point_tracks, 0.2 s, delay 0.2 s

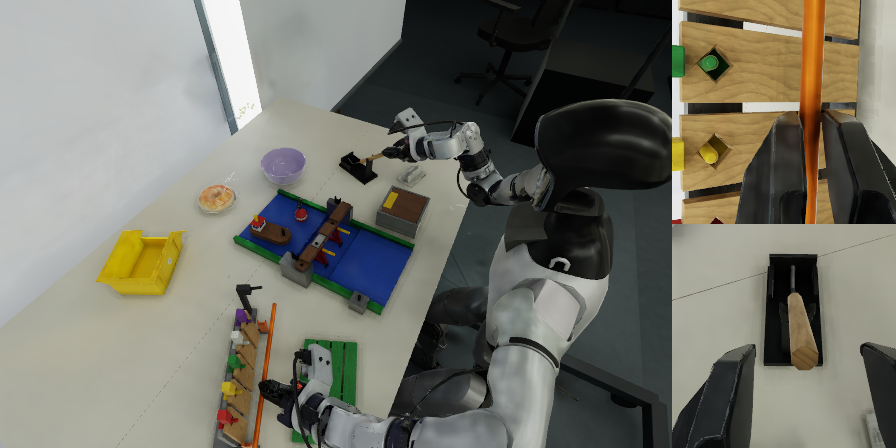R 143 -195 879, -56 -15 82, 75 -51 42, 42. L -118 276 573, -75 -2 67, 56 53 64, 8. Camera 701, 0 -64 -77
0: (426.8, 147.3, 0.781)
1: (382.7, 154.0, 0.867)
2: (399.0, 144.0, 0.892)
10: (316.6, 414.9, 0.493)
11: (272.0, 388.7, 0.582)
12: (260.5, 385.1, 0.564)

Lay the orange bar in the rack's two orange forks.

0: (426.7, 147.3, 0.781)
1: (382.7, 154.1, 0.867)
2: (398.9, 144.0, 0.892)
10: (314.2, 422.9, 0.489)
11: (266.3, 396.0, 0.573)
12: (258.1, 393.6, 0.560)
